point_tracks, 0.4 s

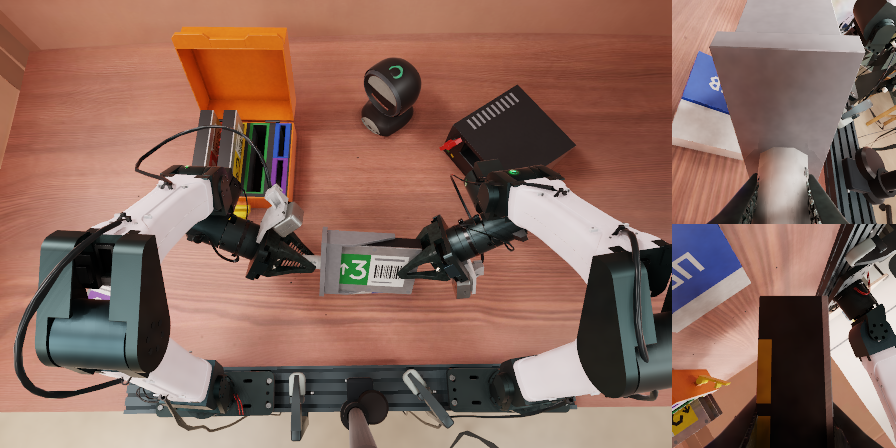R 115 71 672, -83 43 36, -2 61 -79, 26. L -46 63 669, 89 37 26, -2 61 -79, 22. Camera 787, -2 -31 -95
0: (474.5, 236.5, 0.629)
1: (404.2, 257.8, 0.690)
2: (407.3, 277.0, 0.653)
10: (238.6, 235.8, 0.638)
11: (307.0, 271.3, 0.652)
12: (308.9, 253.9, 0.686)

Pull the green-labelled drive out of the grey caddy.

0: (483.3, 232.9, 0.630)
1: (413.6, 259.4, 0.682)
2: (415.0, 267.7, 0.667)
10: (232.6, 231.1, 0.636)
11: (301.7, 262.1, 0.662)
12: (302.7, 253.7, 0.677)
